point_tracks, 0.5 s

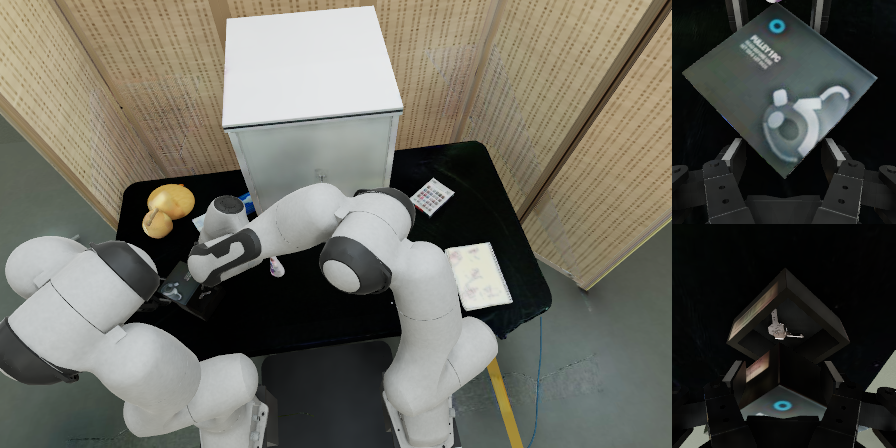R -382 153 1156, -40 61 69, 29 79 -53, 56. L -494 194 1141, 57 27 78, 32 80 -51, 56. Camera 1191, -2 -52 -85
0: (212.3, 253.6, 1.074)
1: (203.1, 265.5, 1.176)
2: (206.1, 288.1, 1.136)
10: (122.8, 285.1, 1.048)
11: (165.3, 303.4, 1.121)
12: (162.7, 280.0, 1.161)

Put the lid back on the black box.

0: (219.0, 259.6, 1.075)
1: (208.4, 270.1, 1.177)
2: (211.7, 293.2, 1.138)
10: (141.4, 283.5, 1.065)
11: (182.1, 302.3, 1.136)
12: (180.0, 278.8, 1.175)
